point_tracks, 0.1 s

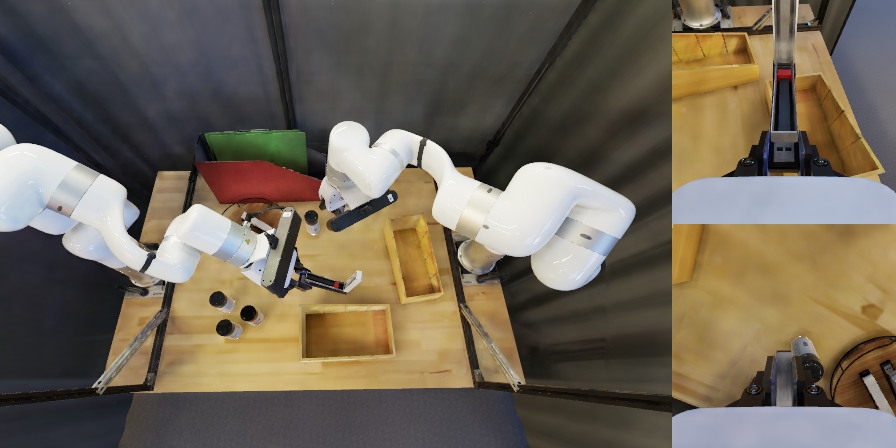R 4 -44 854, -7 40 91, -85 45 -26, 12. L -71 136 740, 68 47 56, -18 85 -50, 23. Camera 1002, 0 -43 -90
0: (341.1, 185.9, 0.744)
1: (342.3, 205.7, 0.858)
2: (332.5, 210.7, 0.850)
10: (265.9, 260.5, 0.673)
11: (304.2, 289.3, 0.730)
12: (308.2, 272.6, 0.751)

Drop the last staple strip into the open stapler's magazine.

0: (347.3, 193.9, 0.701)
1: (341.3, 213.6, 0.814)
2: (336.0, 218.2, 0.806)
10: (265.8, 260.8, 0.671)
11: (305.4, 285.2, 0.733)
12: (307.3, 277.3, 0.743)
